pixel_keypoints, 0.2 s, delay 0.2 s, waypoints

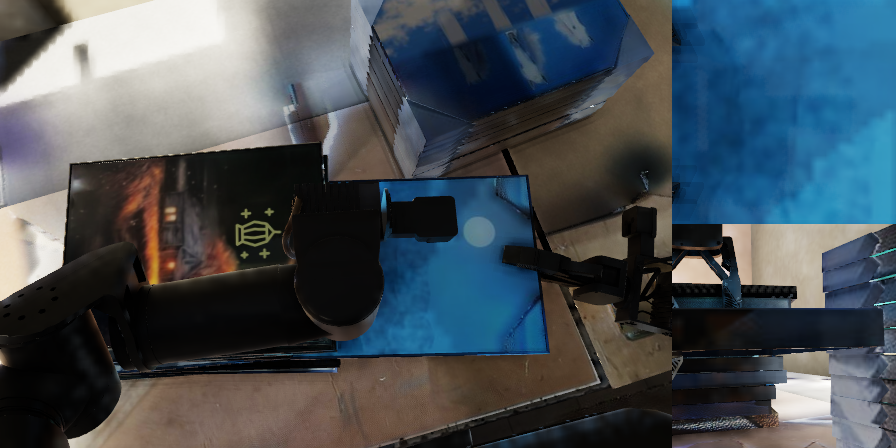R 253 49 815, -97 -24 3, -3 27 96, 24. L 9 50 801, 1 27 96, 5 96 -27, 78. Camera 923, 0 -27 -96

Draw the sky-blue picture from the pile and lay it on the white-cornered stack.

R764581507686549525682554496 L506522500508600500504505499
